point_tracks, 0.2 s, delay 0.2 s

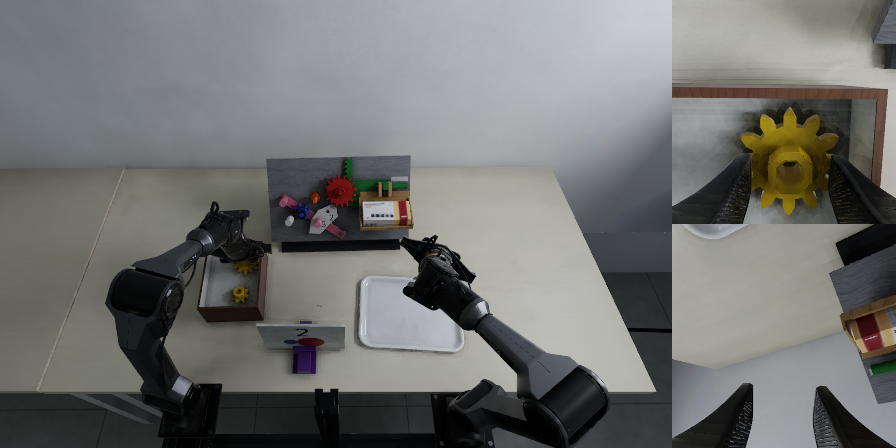R 225 60 922, 24 -18 95, -87 -48 13, 37. L -239 89 1081, 1 37 93, 100 -3 0, 47. Camera 1030, -1 -56 -83
0: (436.4, 265.8, 0.808)
1: (448.5, 257.4, 0.918)
2: (425.4, 244.9, 0.926)
10: (233.4, 243.1, 0.969)
11: (257.2, 257.6, 1.081)
12: (231.7, 258.4, 1.081)

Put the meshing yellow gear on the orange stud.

0: (436.4, 265.7, 0.808)
1: (448.6, 257.4, 0.918)
2: (425.3, 244.8, 0.926)
10: (233.8, 243.8, 0.975)
11: (257.3, 258.6, 1.087)
12: (231.9, 259.6, 1.086)
